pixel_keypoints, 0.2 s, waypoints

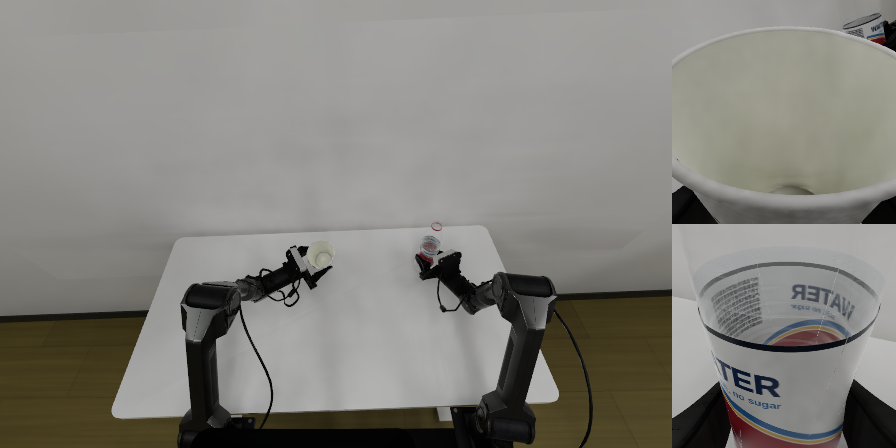R 305 105 1008, -39 -50 77, 91 -33 25, 58. L -42 107 945, 83 -36 42, 49 83 -27, 69. Camera 923, -3 -63 -78

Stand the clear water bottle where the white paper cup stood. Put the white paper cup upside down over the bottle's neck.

R612578493578550490594538490 L461559502501552494490519483
